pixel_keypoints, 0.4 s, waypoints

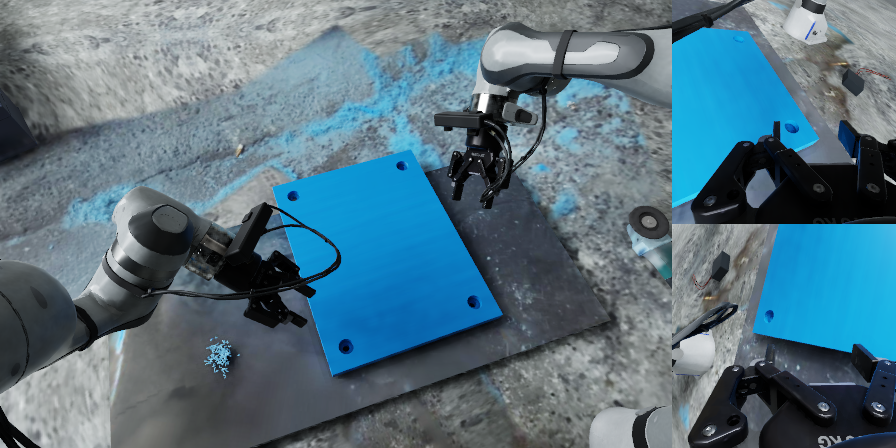R 282 -43 881, -16 97 19, -46 -25 85, 82. L -53 149 750, 81 53 24, -18 62 -76, 64. Camera 876, 0 -51 -86

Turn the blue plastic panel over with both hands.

R639353570626430545606427560 L390565548452609525457574532
